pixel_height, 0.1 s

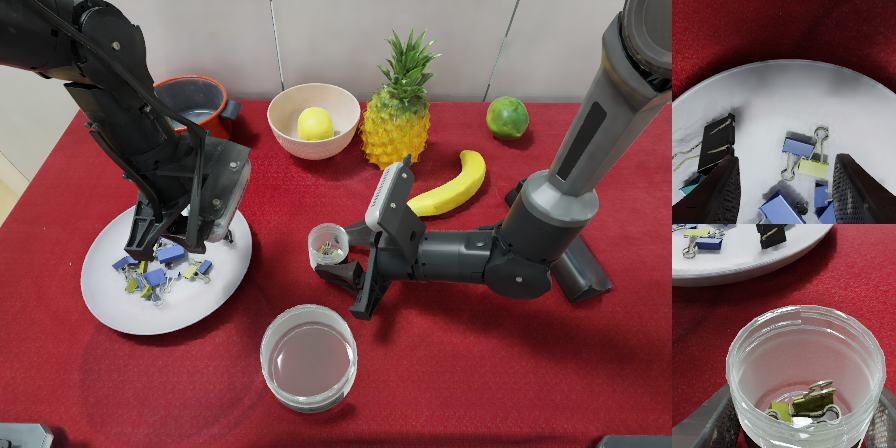R -9 433 268, -84 44 31, 35 1 94, 51. L -161 366 259, 11 99 -3, -16 -1 -99, 39. Camera 458, -1 81 59, 100 1 0

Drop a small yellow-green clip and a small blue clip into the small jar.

R333253026500500500496 L187238086499507505499
